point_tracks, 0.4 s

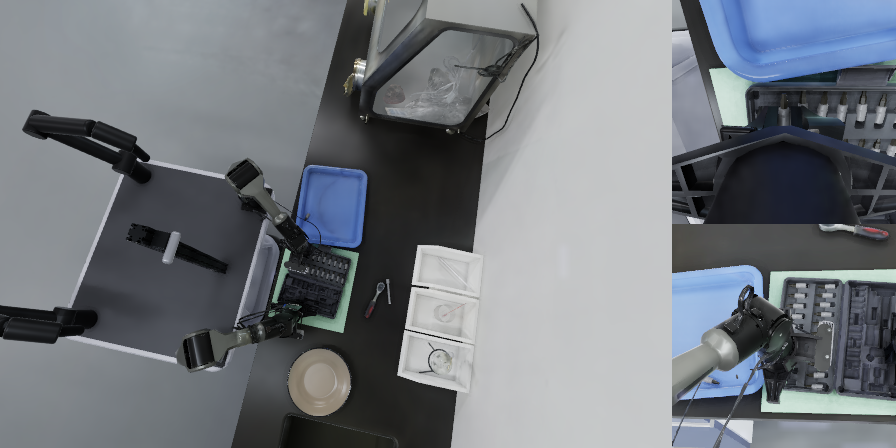R -142 295 1273, 9 -9 99, 99 14 -8, 0. L -126 106 1310, 0 26 96, 96 27 -7, 10. Camera 1337, 1 -26 -97
0: (291.0, 314.1, 1.154)
1: (295.6, 302.4, 1.273)
2: (300.8, 303.3, 1.272)
10: (300.0, 245.1, 1.195)
11: (307.0, 252.6, 1.309)
12: (299.4, 250.4, 1.312)

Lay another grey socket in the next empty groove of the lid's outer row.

0: (291.0, 313.9, 1.163)
1: (294.9, 302.8, 1.283)
2: (300.1, 303.6, 1.282)
10: (299.8, 244.9, 1.192)
11: (306.4, 252.5, 1.306)
12: (300.5, 250.8, 1.308)
